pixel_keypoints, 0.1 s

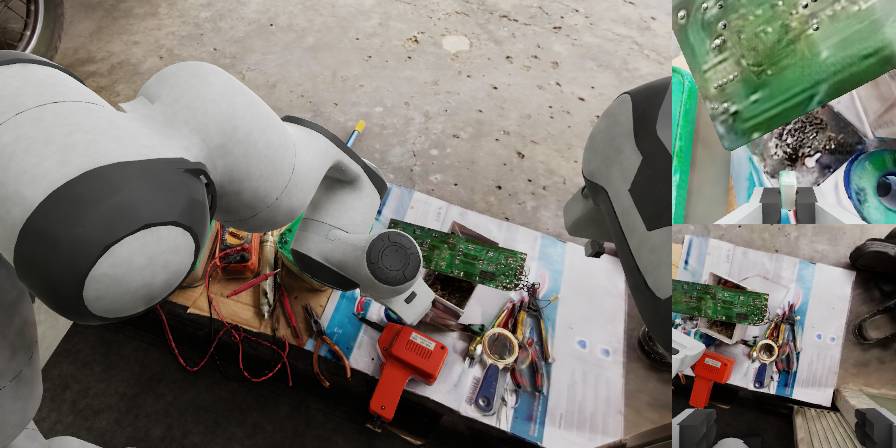R 344 35 539, -3 55 83, 98 16 -8, 78. L 72 101 860, 0 20 98, 72 68 -14, 8. Camera 840, 0 -55 -83

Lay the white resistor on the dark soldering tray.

R863450500 L548573524547587522539574521
